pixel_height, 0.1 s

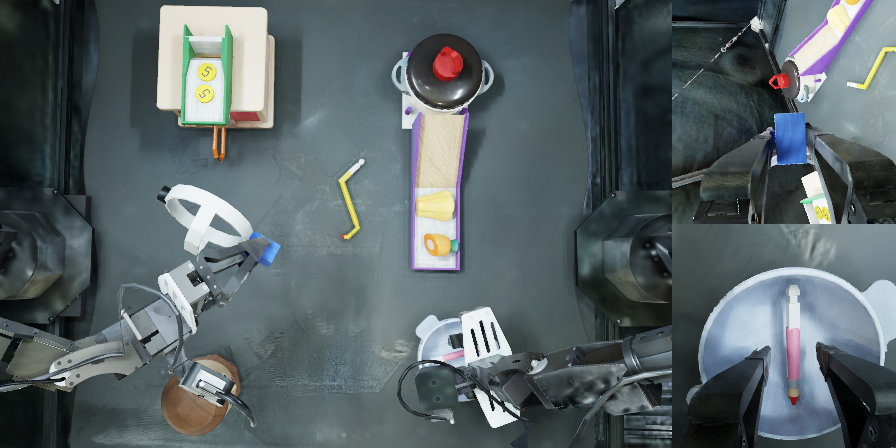R 187 818 -145, -25 97 -4, -24 -2 97, 33. L -84 608 9, 79 38 49, -28 92 -26, 22. Camera 854, 1 100 6, 100 -1 0

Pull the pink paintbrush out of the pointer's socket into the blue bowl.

R461357048500500500501 L258250246500500500478
